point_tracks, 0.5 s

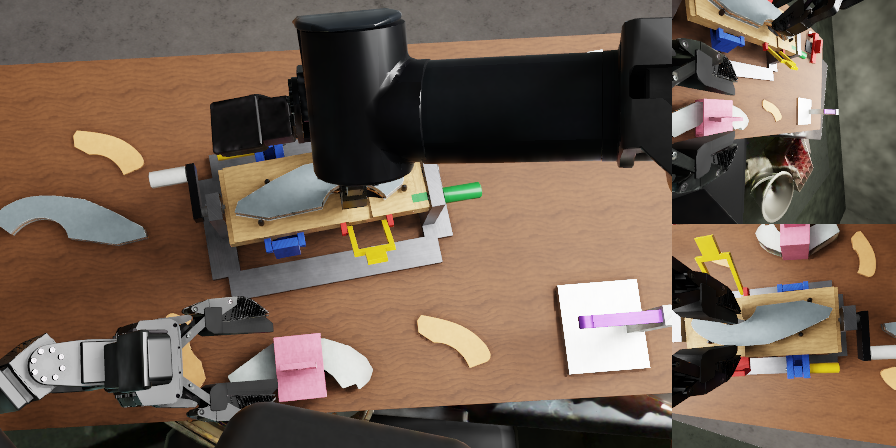R 14 -61 939, 0 21 98, -11 -97 21, 29. L -72 140 881, 82 4 58, 10 98 -19, 49. Camera 1266, 0 -20 -98
0: (349.8, 136.4, 0.822)
1: (350.9, 190.7, 0.934)
2: (346.0, 149.7, 0.944)
10: (162.3, 362.6, 0.812)
11: (270.7, 388.9, 0.874)
12: (265.5, 323.0, 0.888)

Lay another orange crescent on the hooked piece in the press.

0: (349.7, 136.7, 0.822)
1: (351.7, 197.5, 0.933)
2: (345.3, 143.8, 0.947)
10: (162.4, 362.9, 0.812)
11: (270.8, 389.1, 0.874)
12: (265.5, 323.1, 0.888)
